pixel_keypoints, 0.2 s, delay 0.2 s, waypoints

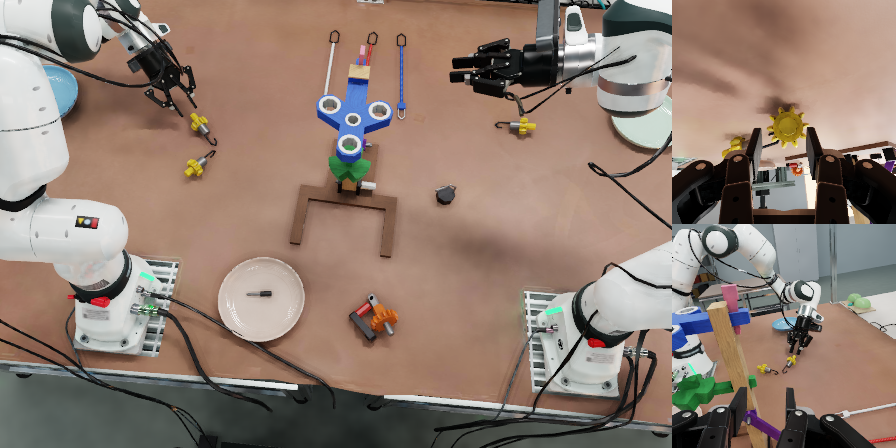R 227 -288 931, -93 -5 36, 25 -81 53, 37. L -397 -307 1324, 45 76 46, 80 -58 17, 40. Camera 1153, 1 -39 -92

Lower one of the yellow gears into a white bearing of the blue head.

R688265501619285502622258499 L330276506366327506349343507
